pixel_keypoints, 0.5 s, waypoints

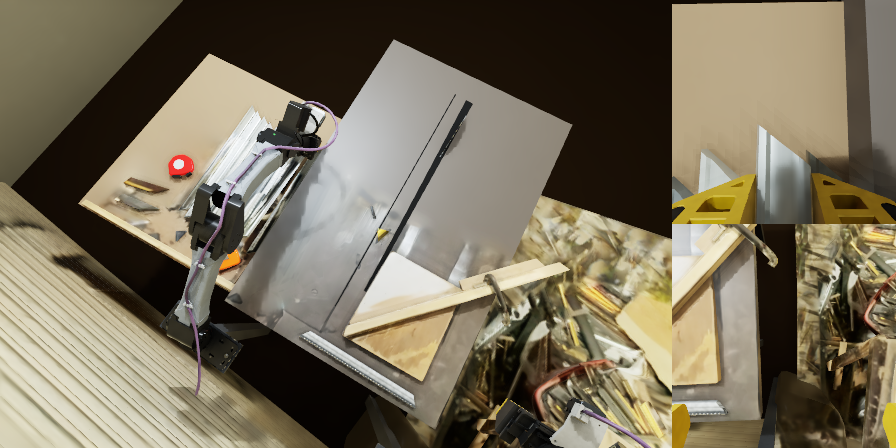R 352 348 650, 24 -13 96, 85 51 -14, 93. L -76 -246 1103, 27 -25 93, 87 47 -13, 22. Camera 1017, 0 -25 -97

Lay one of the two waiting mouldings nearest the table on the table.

R725870500671770500733828499 L475412443496398441490394439
